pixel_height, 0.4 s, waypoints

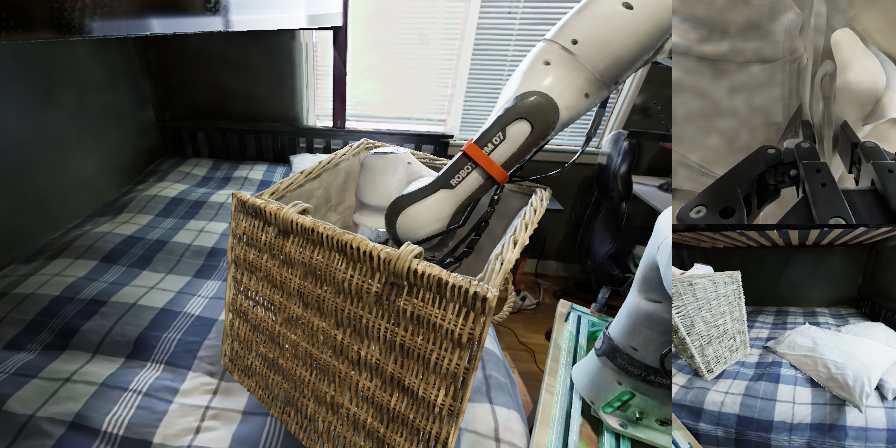R 49 528 496, -12 98 -13, -98 -13 -14, 18. Camera 736, 0 53 85, 100 -1 0

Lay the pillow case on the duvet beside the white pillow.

R359256362499500499482
